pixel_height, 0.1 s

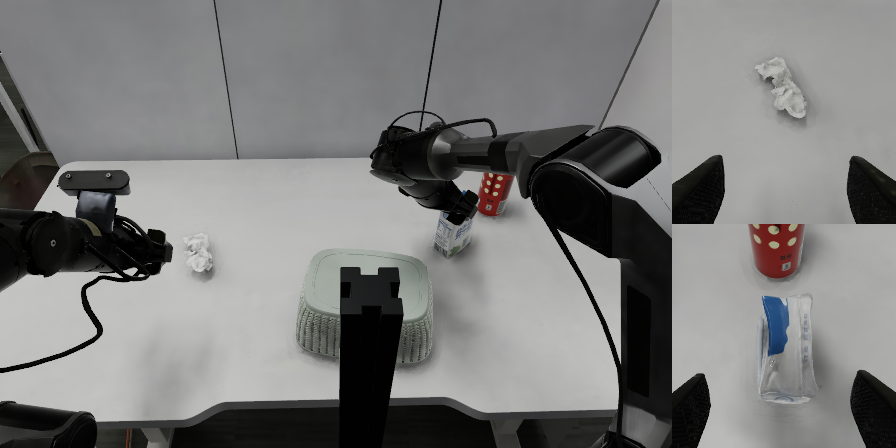R 185 530 599, 49 75 45, 69 -2 -72, 74. L -262 476 441, 9 76 65, 99 0 -14, 65. Camera 657, 0 70 72, 100 0 0

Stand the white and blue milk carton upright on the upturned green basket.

R454208096500506500495 L141249182500500500501
